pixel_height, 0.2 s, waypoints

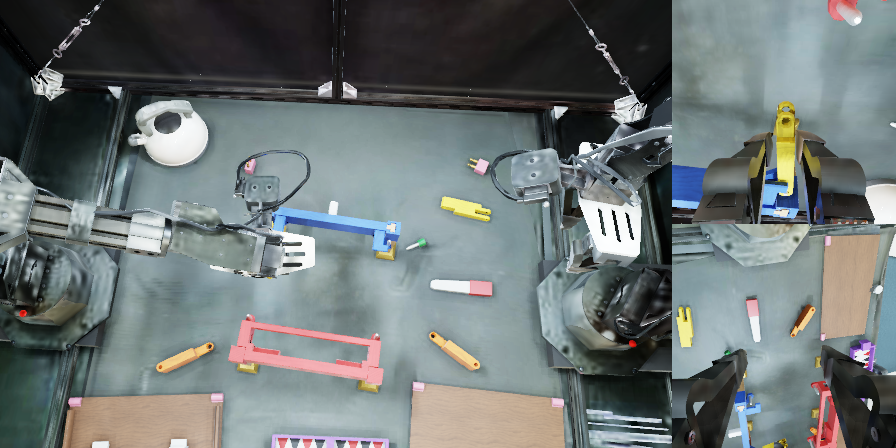R 308 625 202, -7 97 -22, -15 -23 -96, 57. L -95 819 238, 0 96 27, -100 1 -3, 18. Camera 924, 1 94 35, 100 -1 0

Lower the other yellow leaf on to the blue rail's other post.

R564242294501501500491 L270260105500500500512
